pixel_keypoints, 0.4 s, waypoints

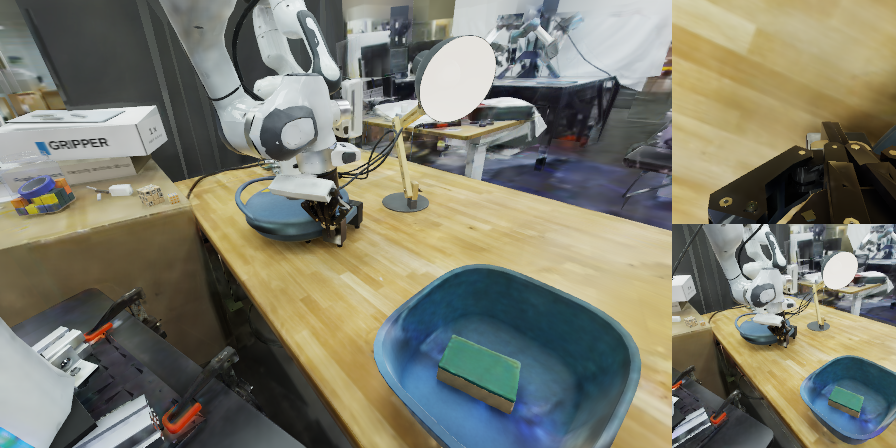R -12 19 715, 14 83 54, -87 -16 47, 0. Camera 423, -6 -87 -48

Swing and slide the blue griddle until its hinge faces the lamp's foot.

R492439526504505521494502525
